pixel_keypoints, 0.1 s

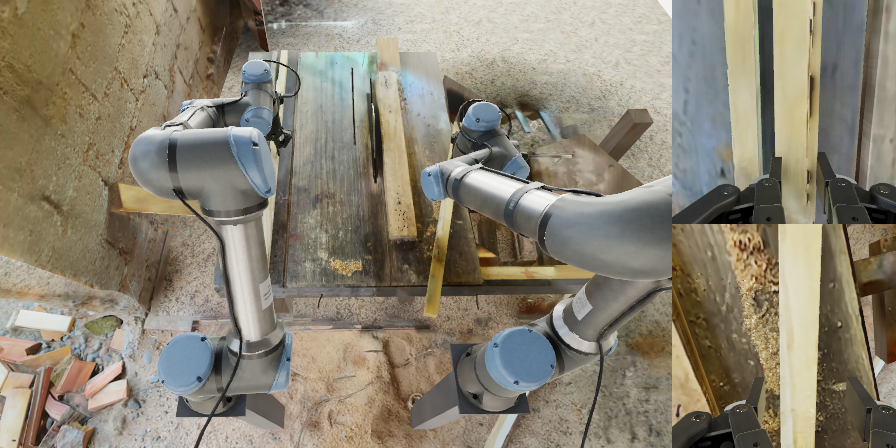R 329 -80 1162, 2 51 86, 97 21 -14, 56. L -197 -231 1305, 2 50 86, 100 -1 -1, 24. Camera 1043, -1 -50 -86

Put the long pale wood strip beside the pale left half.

R625419500603454499626462501 L433353502441393502436393502
